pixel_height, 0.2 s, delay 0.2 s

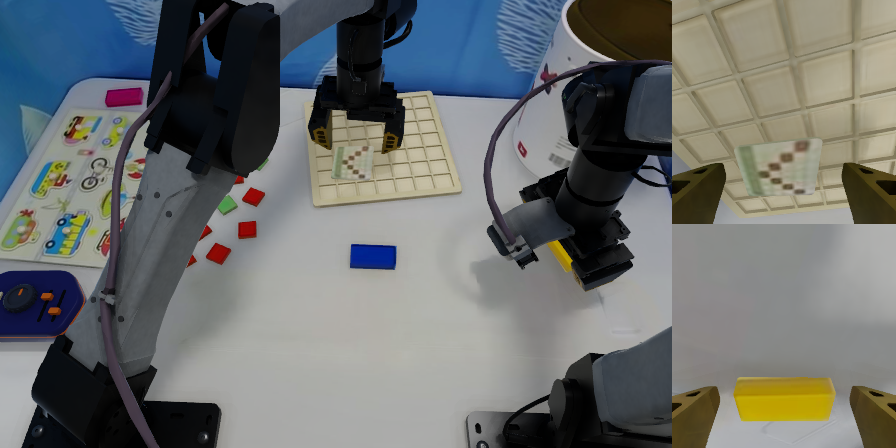R 271 520 308, 12 99 3, -32 1 95, 81. L 16 509 481, -2 99 -12, 99 0 -14, 73. Camera 539, -2 83 55, 100 3 0

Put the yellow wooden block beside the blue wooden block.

R562247016499500500501 L353149023497500502499
